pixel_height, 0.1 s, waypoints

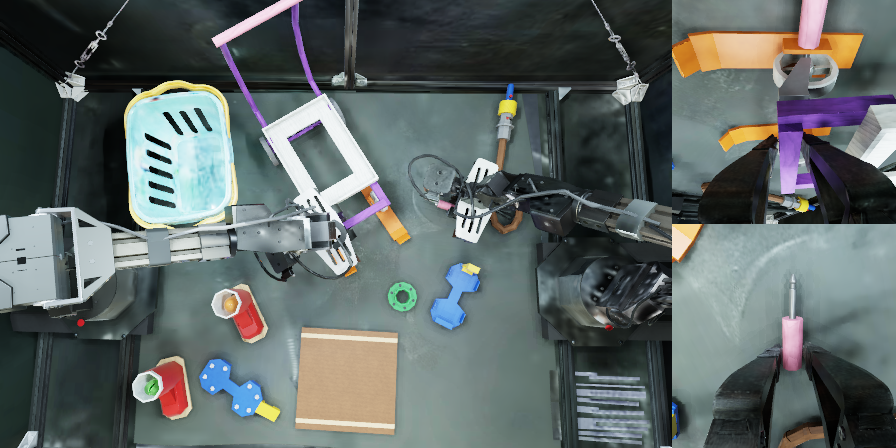R 224 848 160, -24 97 8, 33 0 94, 14. L 5 789 111, 29 94 17, -52 1 86, 14. Camera 866, -1 99 15, 100 1 0

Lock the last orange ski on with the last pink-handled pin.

R449196053501482497486 L344227076498500499486
